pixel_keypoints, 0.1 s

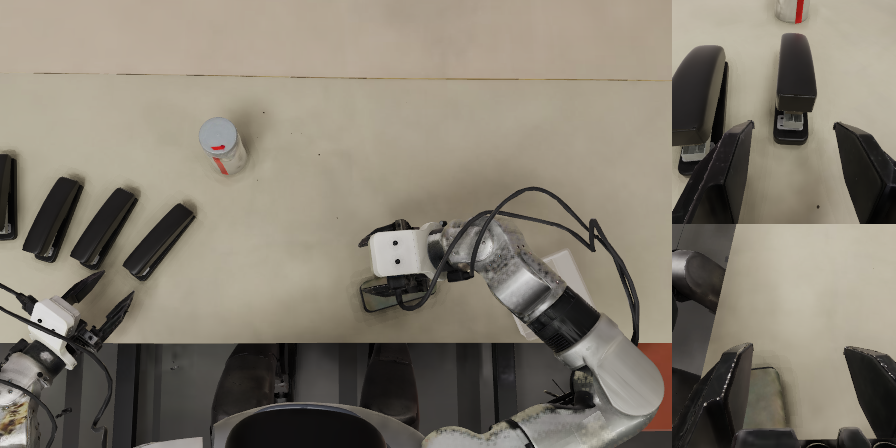R 43 54 748, -72 20 66, -13 -98 16, 52. L -294 85 787, 51 -67 54, 82 56 -8, 43. Camera 855, 3 -16 -99

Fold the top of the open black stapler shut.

R614539500538608499530519500 L207702488297614486256570485
